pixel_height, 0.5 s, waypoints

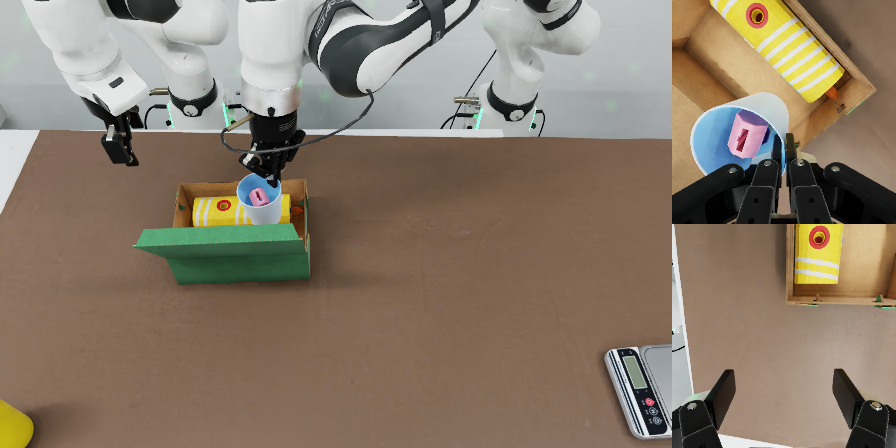R -357 673 669, -1 99 14, 6 14 -99, 81. L -107 693 607, -8 99 -7, 67 10 73, 6. Camera 896, 0 81 59, 100 0 0

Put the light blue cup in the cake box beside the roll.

R136145224500500500499 L272190189497499501495
